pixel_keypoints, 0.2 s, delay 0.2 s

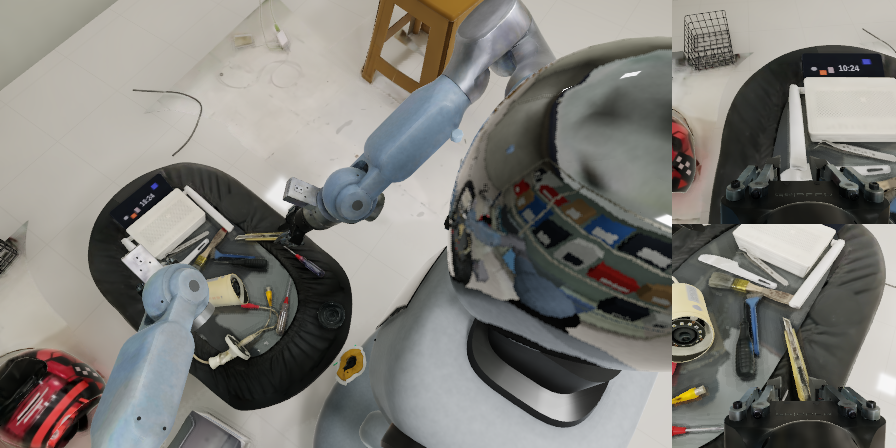R -129 26 1081, -51 26 82, 19 -89 41, 31. L -379 105 1011, -44 -2 90, 68 -66 32, 32. Camera 1030, 0 -43 -90

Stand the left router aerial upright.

R487525476455555479466521482 L342603526337574518321596521
